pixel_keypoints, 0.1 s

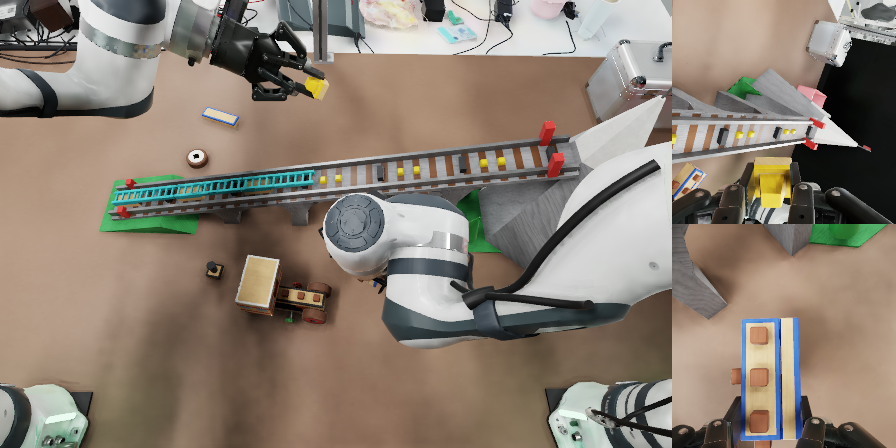R 71 89 781, 15 26 95, 77 57 -27, 48. L -40 -243 686, 88 27 38, 46 -65 -60, 31. Camera 847, 3 -45 -89

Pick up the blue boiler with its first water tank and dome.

R531565562529572546540584561 L410245500479283514475297487
